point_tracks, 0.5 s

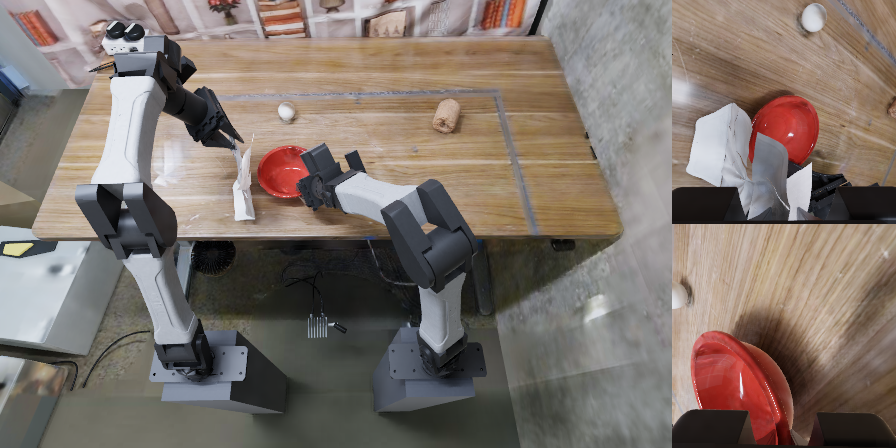R -91 -79 959, -26 -15 95, 41 88 25, 10. L -216 -173 827, 43 13 89, 77 -56 -29, 19. Camera 858, -1 -46 -89
0: (308.9, 196.3, 0.844)
1: (296.9, 186.7, 0.955)
2: (302.1, 197.6, 0.963)
10: (192.6, 122.4, 0.720)
11: (241.7, 137.4, 0.821)
12: (229.0, 148.8, 0.833)

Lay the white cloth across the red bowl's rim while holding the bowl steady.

0: (309.0, 196.3, 0.844)
1: (297.7, 188.5, 0.956)
2: (301.2, 195.8, 0.961)
10: (193.4, 122.7, 0.745)
11: (246.0, 137.2, 0.833)
12: (240.9, 143.6, 0.842)
